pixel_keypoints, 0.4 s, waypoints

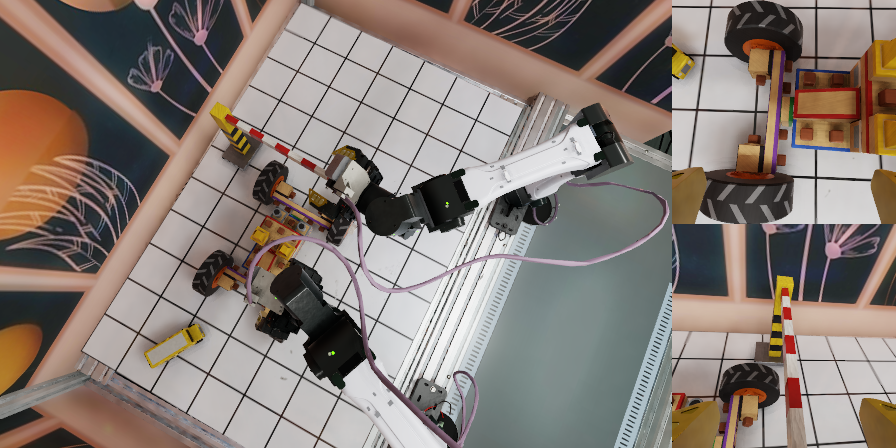R -17 -92 678, -77 -50 39, 54 -84 0, 75. L -116 134 711, -57 -11 82, 45 -88 19, 82. Camera 924, 0 -18 -98

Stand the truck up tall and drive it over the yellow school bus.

R583352498524361551548301543 L480547576462491559435557563
